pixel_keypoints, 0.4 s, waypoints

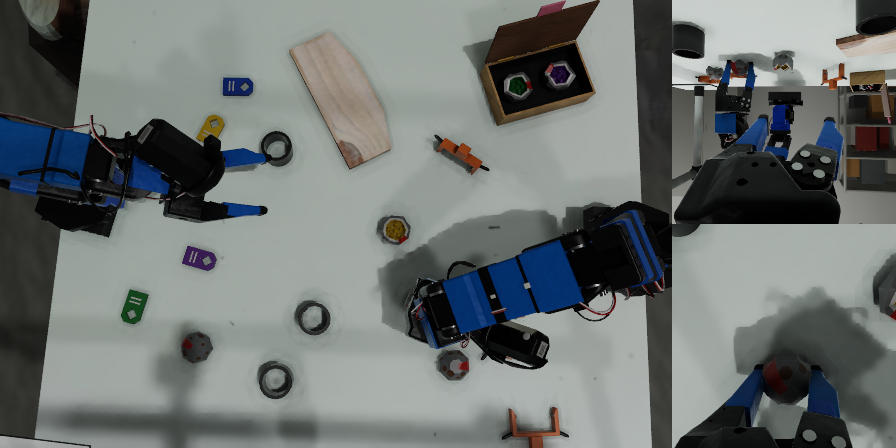R 107 102 701, -2 17 98, 38 -91 17, 35. L -89 -34 612, 89 20 42, 13 -98 17, 49. Camera 722, 0 -16 -99

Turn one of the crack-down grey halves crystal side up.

R622602439588626451593602445 L305416500424405501414502500
